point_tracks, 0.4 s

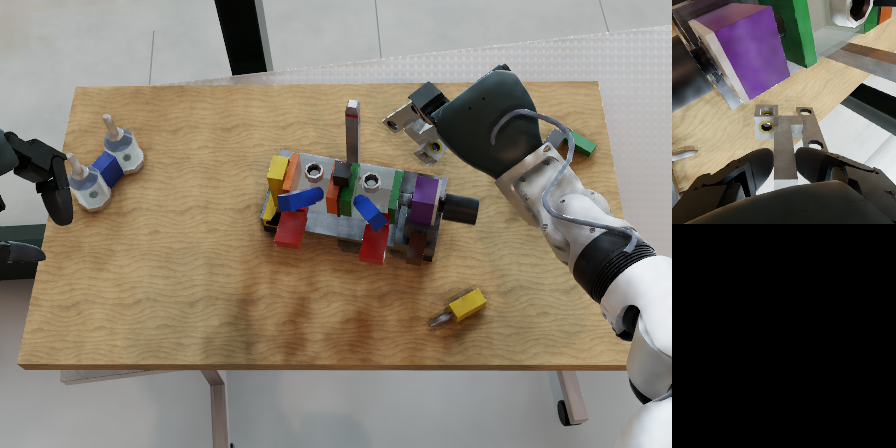R 110 -100 759, -27 -7 96, -75 -61 -25, 14, tips -25 68 122, -23 90 120, -53 37 50. L -239 9 629, 61 63 48, 37 -76 53, 29, tips 19 61 119, 21 98 117, 49 35 46. Camera 803, -3 -46 -89
0: (502.0, 117.2, 0.644)
1: (457.2, 135.9, 0.763)
2: (433.1, 114.2, 0.755)
3: (-0.025, 0.068, 0.122)
4: (-0.023, 0.090, 0.120)
5: (-0.053, 0.037, 0.050)
10: (-74.2, 135.3, 0.571)
11: (66.8, 212.1, 0.642)
12: (32.9, 257.4, 0.616)
13: (0.019, 0.061, 0.119)
14: (0.021, 0.098, 0.117)
15: (0.049, 0.035, 0.046)

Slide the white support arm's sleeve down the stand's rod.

0: (503.2, 115.5, 0.642)
1: (451.3, 129.7, 0.759)
2: (437.5, 116.6, 0.754)
10: (-74.1, 135.1, 0.571)
11: (69.0, 209.2, 0.644)
12: (30.9, 260.1, 0.614)
13: (0.018, 0.062, 0.119)
